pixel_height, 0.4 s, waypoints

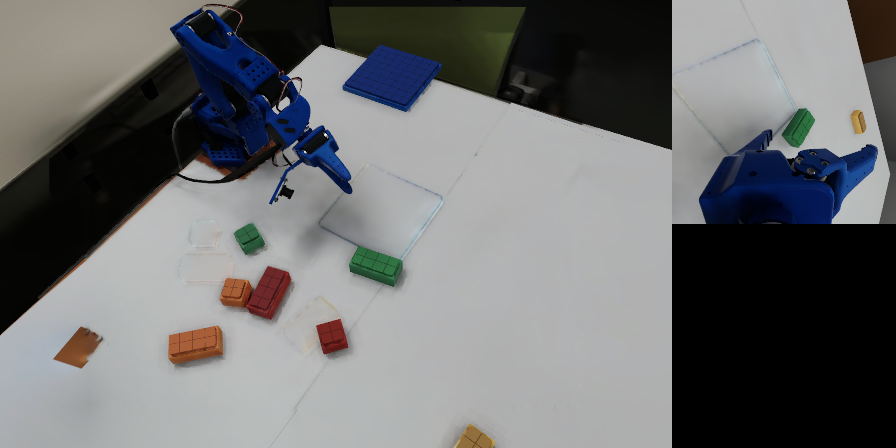R -44 553 473, 55 69 -48, 23 -67 -70, 88. Camera 626, -9 80 60, 99 11 0

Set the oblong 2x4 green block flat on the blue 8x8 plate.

R361212064531529500477
